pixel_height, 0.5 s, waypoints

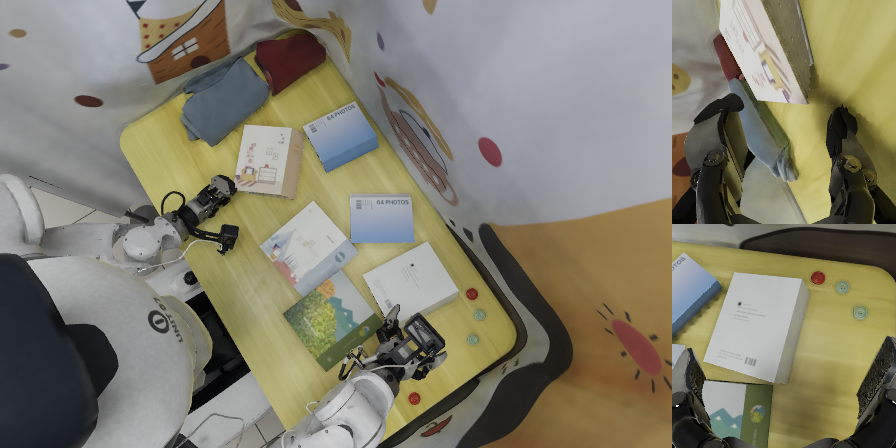R 171 886 -68, 60 59 54, 67 0 -74, 120. L -267 1044 253, 60 47 65, -32 88 -35, 59. Camera 1086, 0 99 16, 100 0 0

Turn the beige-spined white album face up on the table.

L237183038501501500501
